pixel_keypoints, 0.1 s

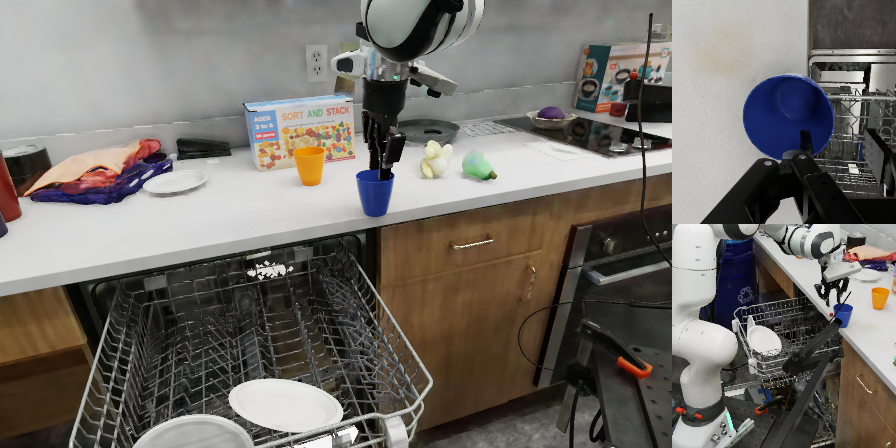R 82 -104 755, 0 83 56, 30 53 -79, 43. Camera 362, -4 -89 -45

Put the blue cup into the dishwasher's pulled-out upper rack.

R550347517539426518553451513
